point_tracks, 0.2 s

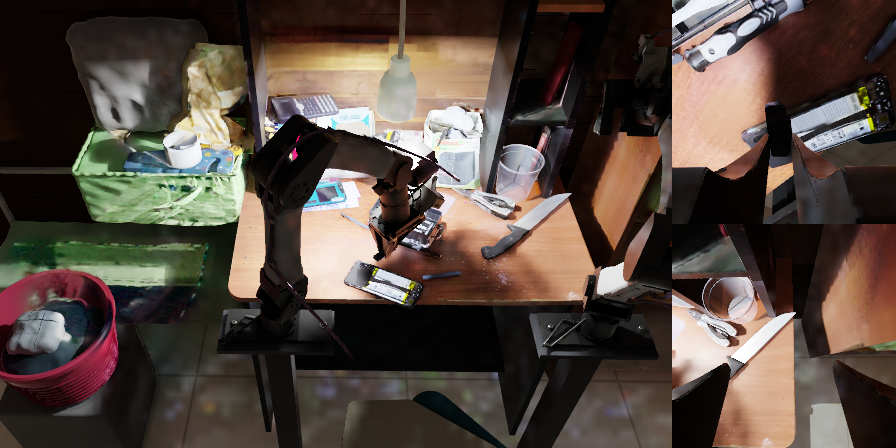R 550 -191 1184, -1 -22 98, 100 2 1, 87. L 108 52 1308, 16 62 77, 59 57 -57, 18. Camera 1033, 0 -70 -72
0: (652.5, 129.6, 1.067)
1: (593.1, 124.8, 1.183)
2: (648.0, 126.0, 1.185)
10: (380.9, 213.1, 1.216)
11: (392.1, 253.8, 1.298)
12: (380.9, 243.3, 1.319)

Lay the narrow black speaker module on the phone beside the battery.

0: (652.5, 129.7, 1.067)
1: (593.1, 124.8, 1.183)
2: (648.0, 126.0, 1.185)
10: (392.9, 229.3, 1.197)
11: (401.6, 267.5, 1.283)
12: (388.9, 259.8, 1.299)
